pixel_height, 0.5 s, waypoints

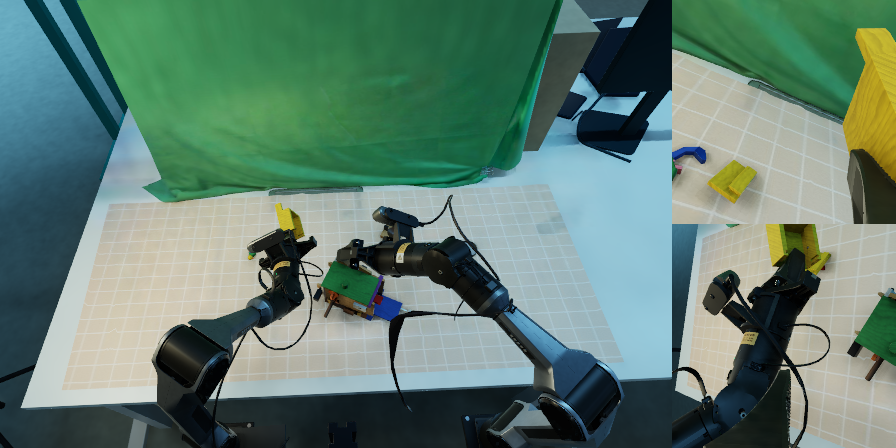R 32 730 408, -61 68 40, 78 61 15, 80. L -133 859 550, -6 34 94, 90 -39 20, 3. Camera 1027, -2 83 56, 100 2 0

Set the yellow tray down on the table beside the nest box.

R357258299500499501501 L329260227515527462497
